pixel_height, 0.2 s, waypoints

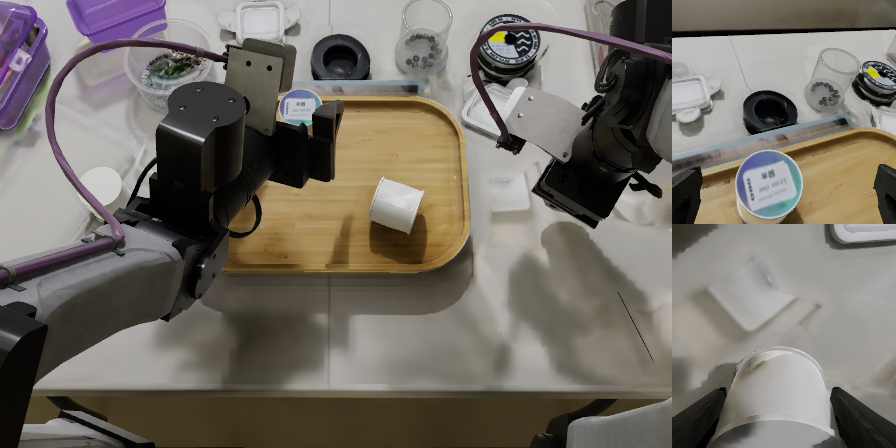R 240 630 301, 0 98 19, 54 -16 83, 52. L -44 582 364, 40 41 82, 92 -18 -35, 88. Camera 704, 0 93 37, 100 0 0

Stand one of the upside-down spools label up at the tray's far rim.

R546165095534513520487 L297107131488505464501
